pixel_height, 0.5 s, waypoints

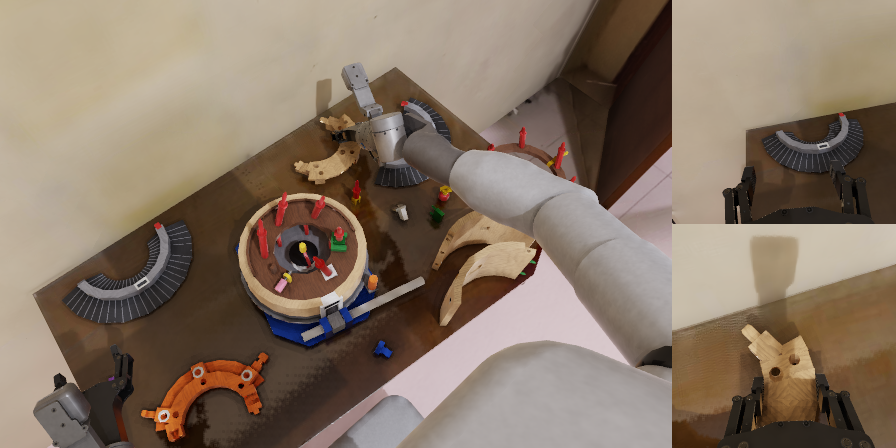R 27 853 714, -27 71 65, 92 -1 39, 48. L -348 689 150, -50 25 83, 86 1 52, 72. Camera 901, 0 88 48, 100 0 0

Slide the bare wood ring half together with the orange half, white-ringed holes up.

R334122152486494519486 L119388228512550456463
